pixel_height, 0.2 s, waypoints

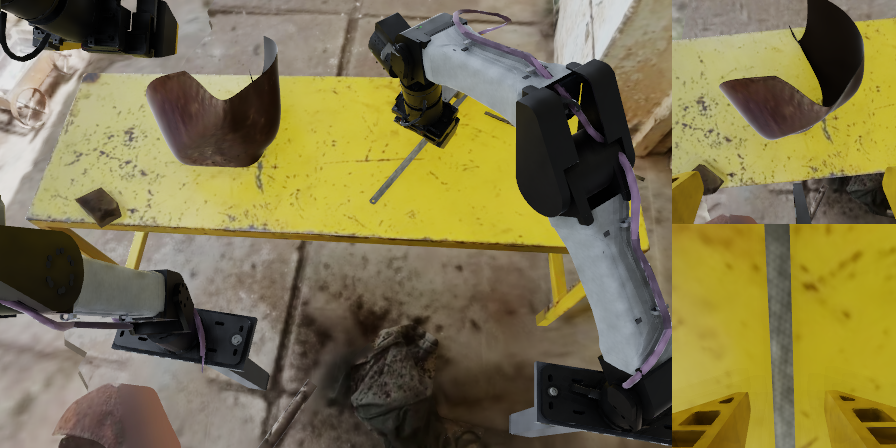R 107 690 514, 17 97 19, 77 -1 -63, 38. L -284 390 448, 9 87 49, 99 -1 -16, 94. Camera 718, -7 89 44, 100 8 0

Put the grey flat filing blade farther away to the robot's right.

R428138012499500500499
